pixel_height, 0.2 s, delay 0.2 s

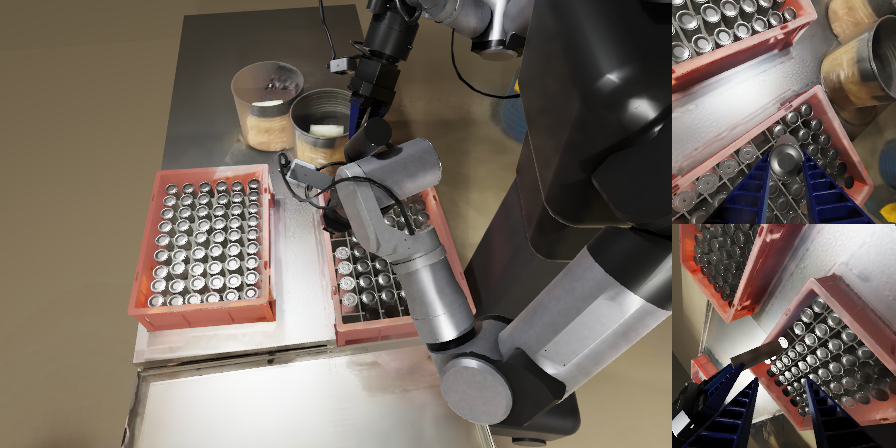R 45 589 619, -36 79 -50, 57 61 56, 46. L -1 627 477, -27 82 50, 39 -39 84, 30. Camera 860, 0 82 57, 100 0 0

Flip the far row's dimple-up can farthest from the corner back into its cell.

R356141270481510485499 L332205248526483482470
